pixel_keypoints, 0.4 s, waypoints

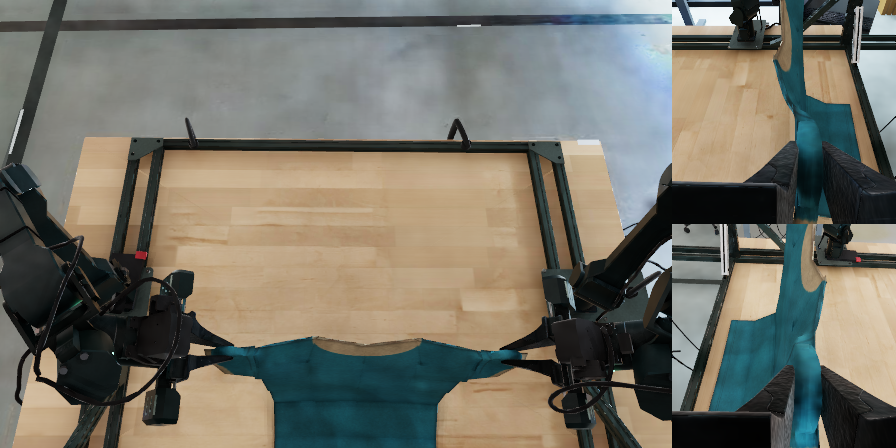R 235 178 713, -85 21 49, 0 -92 39, 12. L -149 170 704, 84 22 50, 0 91 -41, 12. Camera 1051, 2 -42 -91

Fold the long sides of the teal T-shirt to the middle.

R740624607655648603653629595 L316616607398641603399622595
